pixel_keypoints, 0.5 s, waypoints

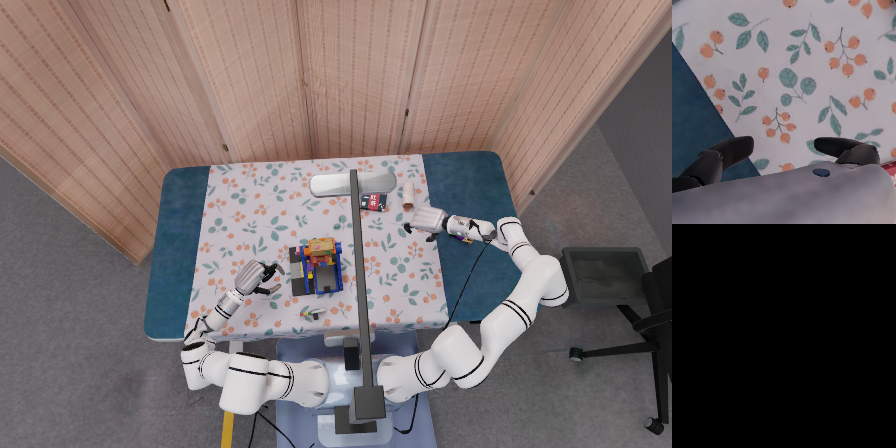R 274 38 1301, -9 59 80, -88 -42 21, 51, tips -10 90 129, -21 131 150, -26 82 95, -39 82 75, -56 86 66. L -180 181 1282, 95 23 20, 26 -95 -15, 31, tips 16 93 117, 38 127 140, 39 81 90, 54 82 79, 65 87 60. Camera 1359, -2 -46 -89

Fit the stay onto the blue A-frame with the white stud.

R593484500591523501574511499t500500500i500501500 L414584477453586501444609507t500500500i500500500r500500500
